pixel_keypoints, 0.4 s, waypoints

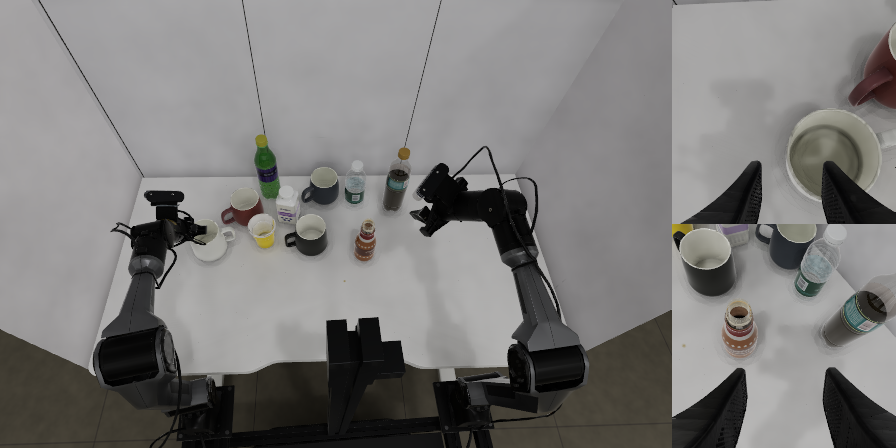R 188 -39 877, -43 -3 90, 60 -76 26, 42. L -380 7 991, -12 -7 99, 99 0 13, 34. Camera 1010, 2 -53 -85

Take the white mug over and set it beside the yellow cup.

done
